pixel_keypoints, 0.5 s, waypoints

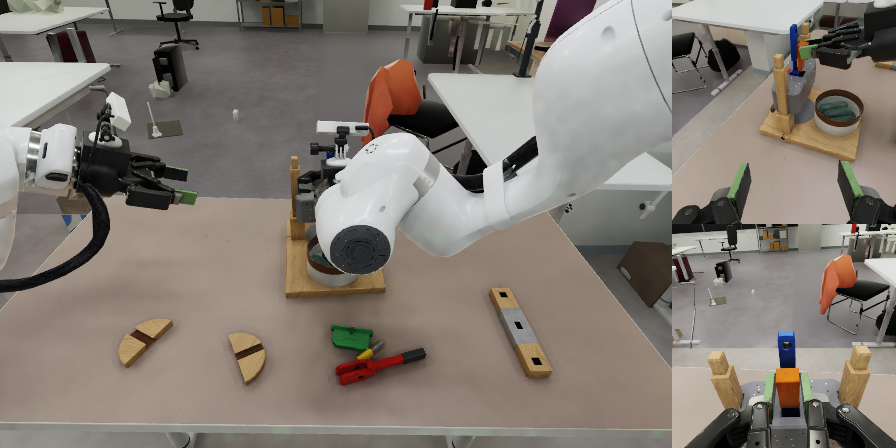R -9 -102 725, -11 -39 91, 99 -4 10, 22. L -253 -65 640, 78 11 61, 47 55 -69, 81. Camera 563, 3 -79 -61

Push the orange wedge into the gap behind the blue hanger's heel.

R502463515490434514500434511 L277425500362467497351424503
